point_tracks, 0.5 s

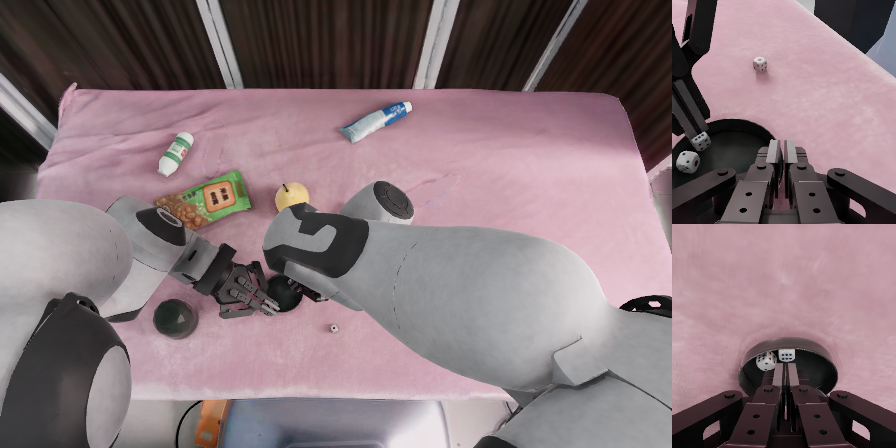R -74 115 826, -47 46 75, 27 89 -37, 1. L -133 163 827, 74 57 36, -47 82 -33, 4. Camera 851, -1 -38 -93
0: (326.1, 258.6, 0.735)
1: (297.2, 277.6, 0.830)
2: (299.8, 287.8, 0.822)
10: (217.3, 275.2, 0.783)
11: (265.5, 312.3, 0.823)
12: (271.8, 301.5, 0.831)

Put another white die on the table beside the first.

0: (327.2, 259.7, 0.734)
1: (298.3, 278.8, 0.828)
2: (300.8, 288.8, 0.821)
10: (217.2, 275.2, 0.783)
11: (266.0, 311.5, 0.823)
12: (271.3, 302.5, 0.830)
